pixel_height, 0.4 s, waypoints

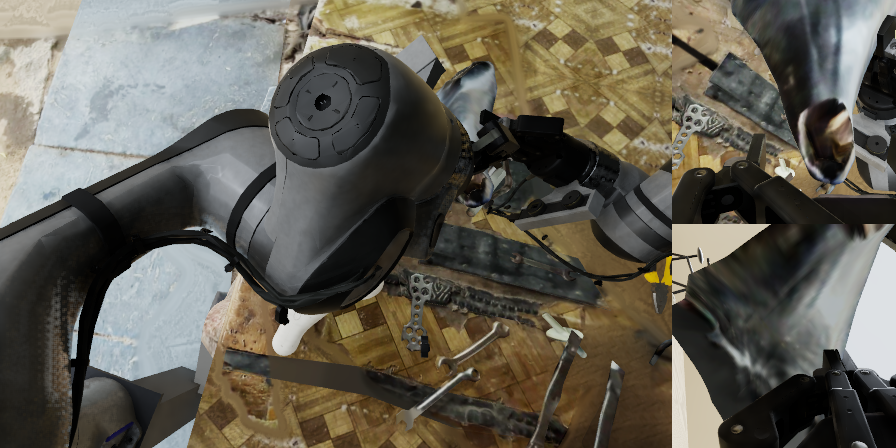R 216 535 279, -89 -37 26, 37 -93 -6, 5. L 157 486 172, 48 86 18, 77 -51 39, 89. Camera 819, 0 97 23, 100 0 0

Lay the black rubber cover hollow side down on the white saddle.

R485123284498500500495 L458180325501500500501
